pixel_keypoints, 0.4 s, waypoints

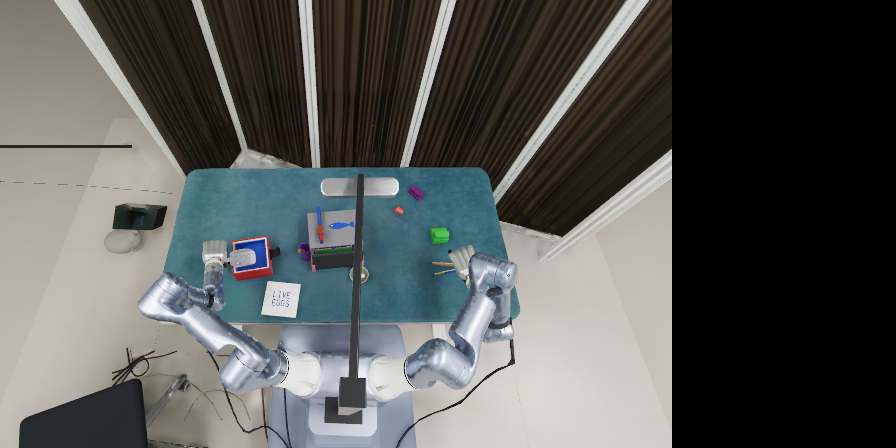R 433 152 1259, -3 41 91, -33 -86 37, 99, tips -29 71 129, -37 157 134, -34 78 77, -48 82 65, -65 81 58. L -409 137 1343, 10 46 88, -17 -87 47, 16, tips -6 102 111, 12 113 144, 13 81 72, 32 79 72, 49 80 66. Camera 1347, 0 -48 -88

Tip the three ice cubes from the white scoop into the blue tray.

R636548500632590498614540501t500501500i500499500 L384533497391550494391557499i500500500l500500500
